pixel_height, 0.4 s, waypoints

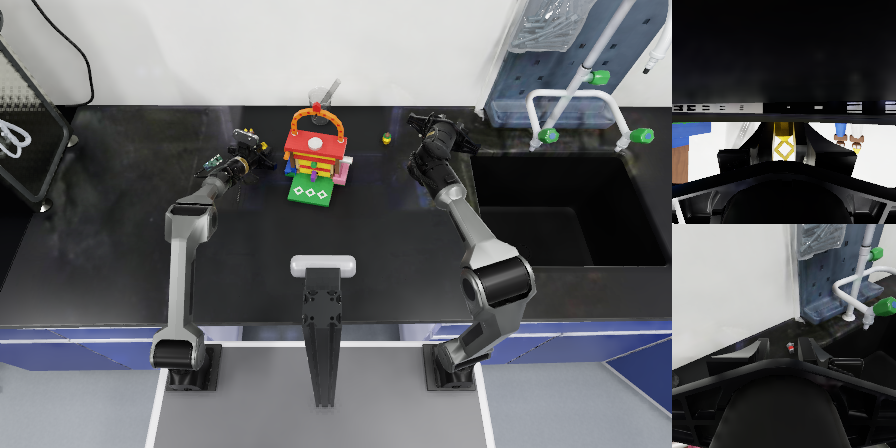R 269 697 666, 39 41 83, 88 10 -47, 30. L -211 1020 859, 39 42 82, -91 1 42, 17. Camera 1038, 2 87 50, 100 -2 0

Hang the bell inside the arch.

R449124342499500500501 L263145041500500500483
